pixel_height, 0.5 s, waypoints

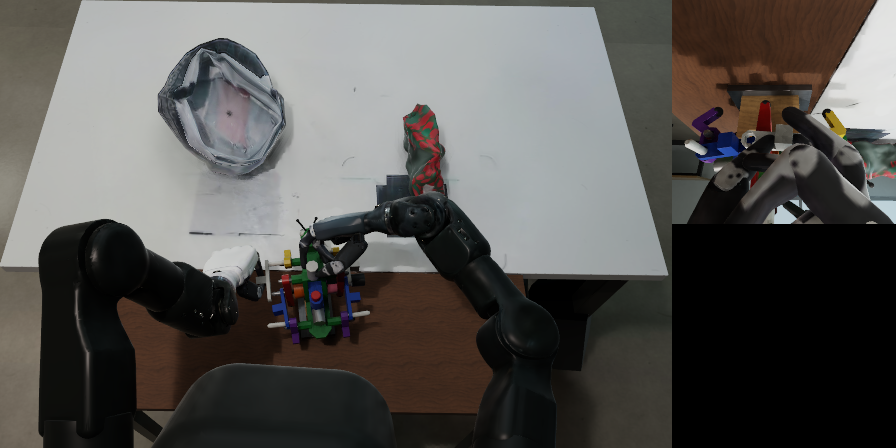R -35 927 427, -60 23 -76, -79 -3 62, 20, tips -74 91 151, -80 134 160, -83 101 130, -110 121 131, -96 103 84. L -127 1004 442, 69 72 6, -9 1 100, 14, tips 65 102 153, 68 140 158, 74 111 130, 101 133 132, 88 112 84. Camera 1102, 1 87 49, 100 -1 0

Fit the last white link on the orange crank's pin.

R312271175500500500480t500499500i500500500r500500500 L261279098502499500486t500500500i500500500m500500500r500500500
